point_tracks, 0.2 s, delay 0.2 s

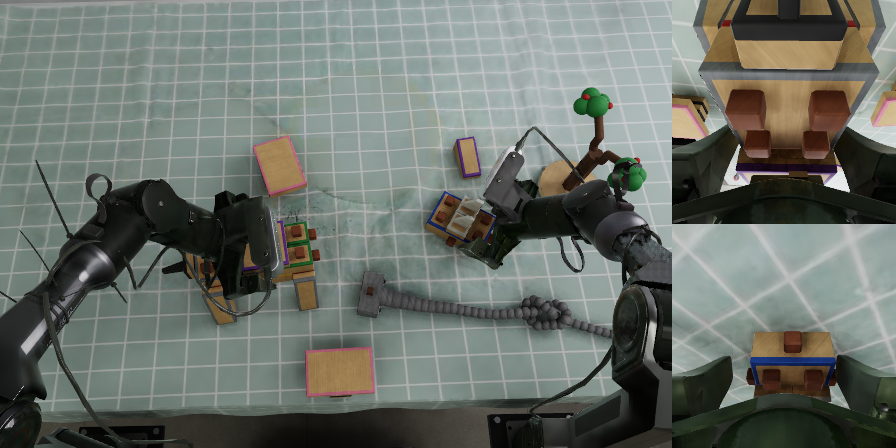R 228 1 895, -42 7 90, -52 80 -31, 90. L -103 44 790, 49 27 83, -16 -90 39, 88. Camera 856, 0 -38 -93
0: (535.3, 218.4, 0.786)
1: (494.2, 197.5, 0.912)
2: (463.8, 252.8, 0.878)
10: (204.0, 233.7, 0.691)
11: (258.4, 221.1, 0.811)
12: (266.9, 292.1, 0.769)

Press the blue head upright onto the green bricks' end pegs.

0: (532.2, 221.7, 0.794)
1: (490.7, 202.9, 0.919)
2: (461.7, 257.1, 0.883)
10: (205.7, 234.3, 0.691)
11: (259.9, 219.5, 0.811)
12: (269.1, 291.2, 0.770)
